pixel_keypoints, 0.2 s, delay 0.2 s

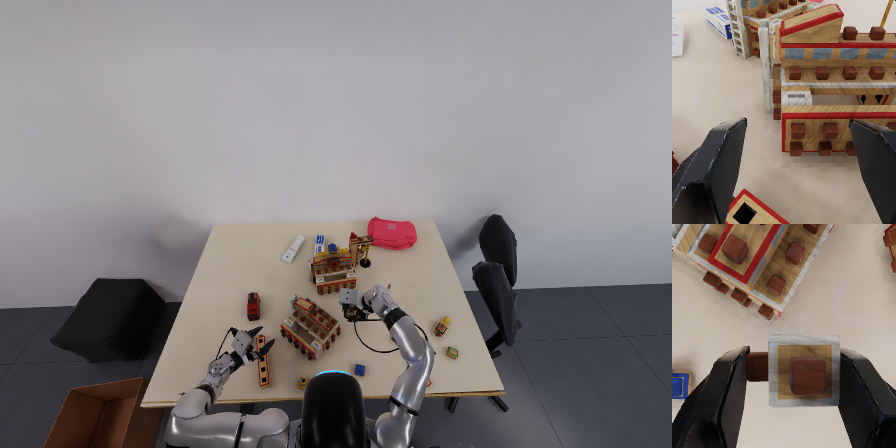R 49 304 894, -50 55 67, 12 -72 68, 42. L -229 363 862, 61 -35 71, 77 45 -44, 58. Camera 1004, 1 -70 -72

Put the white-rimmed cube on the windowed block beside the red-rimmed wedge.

R517606479497624507499616474 L399705500440679498422653503
